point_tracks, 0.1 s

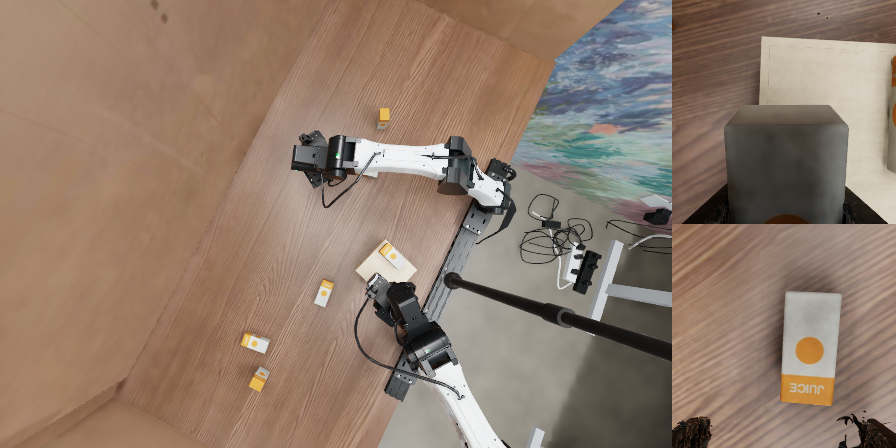R -42 -160 873, -21 -11 97, 84 -54 12, 61. L 132 185 823, -25 -24 94, 67 -74 -1, 36. Camera 964, 0 -7 -100
0: (329.3, 166.5, 0.756)
1: (310.0, 176.9, 0.868)
2: (333.3, 162.7, 0.878)
10: (403.5, 313.2, 0.711)
11: (390.2, 283.3, 0.823)
12: (376.7, 298.2, 0.823)

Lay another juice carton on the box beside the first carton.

0: (330.8, 167.9, 0.776)
1: (313.8, 177.7, 0.891)
2: (336.7, 164.0, 0.896)
10: (404.0, 312.2, 0.714)
11: (390.0, 283.5, 0.826)
12: (378.8, 295.5, 0.827)
